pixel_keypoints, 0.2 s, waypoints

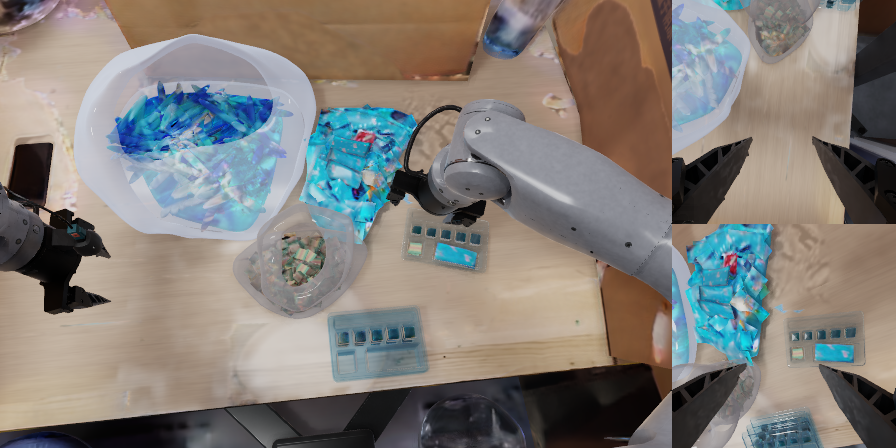R 141 -21 795, -11 26 96, 95 32 2, 82. L -348 81 715, 23 37 90, 19 89 -41, 70. Camera 848, 0 -41 -91

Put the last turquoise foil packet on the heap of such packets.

R621455508567476507628506505 L205545499267628499267538501
